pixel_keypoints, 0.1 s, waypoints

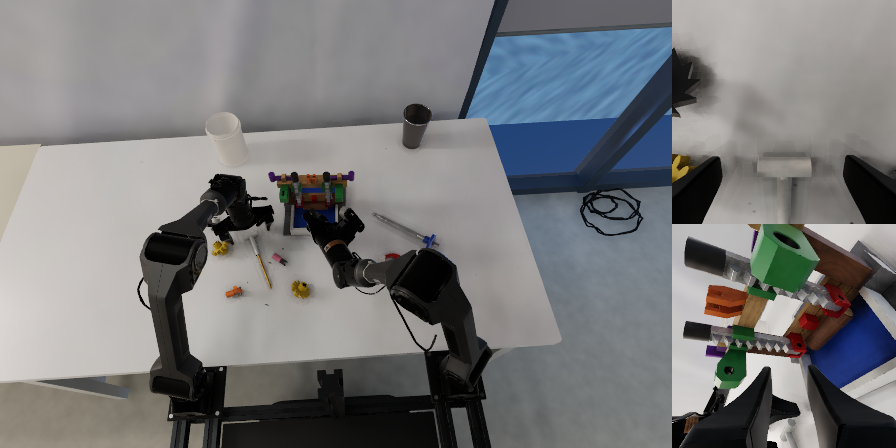R -54 -18 1013, -38 -57 72, 49 54 68, 27. L -245 23 1092, 1 49 87, 91 -36 19, 99. Camera 979, -3 -49 -87

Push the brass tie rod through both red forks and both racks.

R497531501476483503483495498 L405481506436502505394526506
